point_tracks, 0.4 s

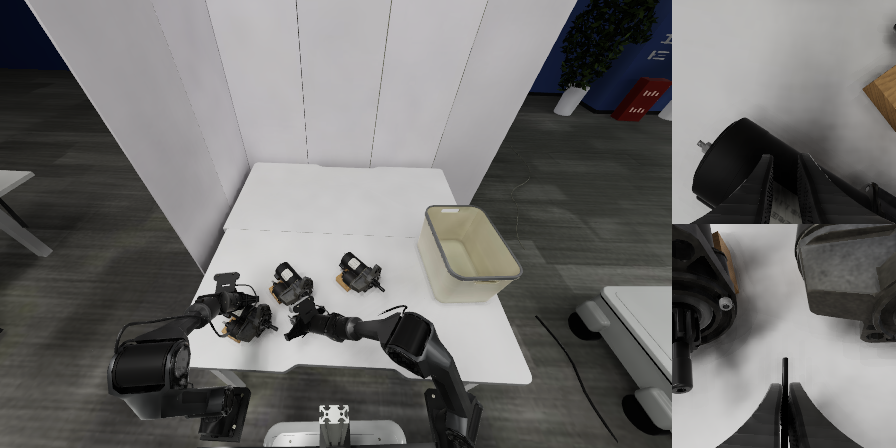R -144 332 876, -67 19 72, 66 -31 69, 3. L -334 263 874, -6 25 97, 99 -6 8, 13. Camera 913, 2 -69 -72
0: (315.4, 323.3, 0.789)
1: (291.7, 321.9, 0.868)
2: (296.9, 318.1, 0.884)
10: (227.1, 302.1, 0.758)
11: (244.2, 299.8, 0.876)
12: (234.3, 300.6, 0.873)

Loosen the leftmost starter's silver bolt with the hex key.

0: (312.1, 323.0, 0.790)
1: (288.8, 321.2, 0.869)
2: (293.4, 318.0, 0.883)
10: (227.5, 304.1, 0.759)
11: (244.3, 302.9, 0.875)
12: (234.7, 303.7, 0.873)
